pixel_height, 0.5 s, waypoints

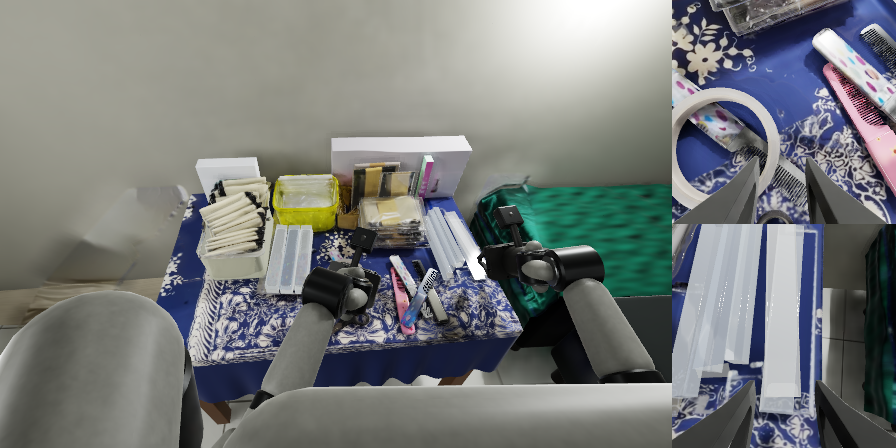R 343 589 465, -12 75 65, 98 0 18, 37. L 55 600 412, 30 75 58, 91 -5 -41, 29. Base. Camera 650, 0 72 70, 100 0 0

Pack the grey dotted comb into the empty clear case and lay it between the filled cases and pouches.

R488258061500500500501 L362279053501500499501
